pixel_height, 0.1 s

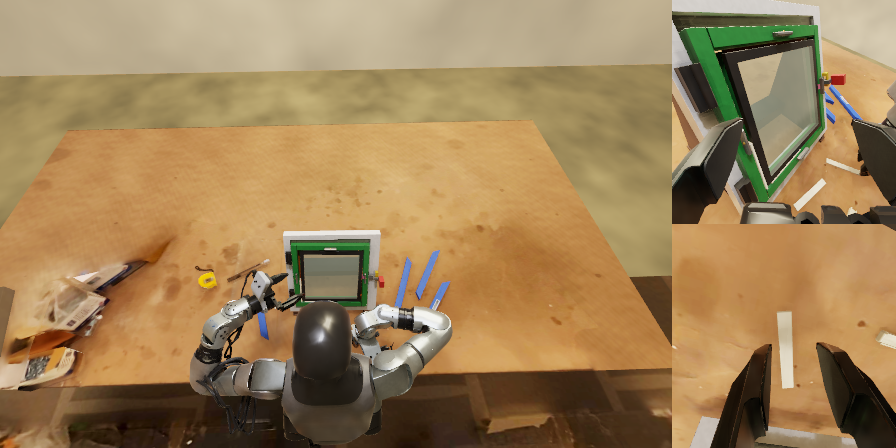R 80 993 205, -1 100 -9, -94 -4 -34, 31. L -121 805 319, 81 22 55, 59 -23 -77, 81. Camera 1034, 0 84 55, 100 0 0

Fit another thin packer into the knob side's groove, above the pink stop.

R362344036499495496501 L293286228500500500501
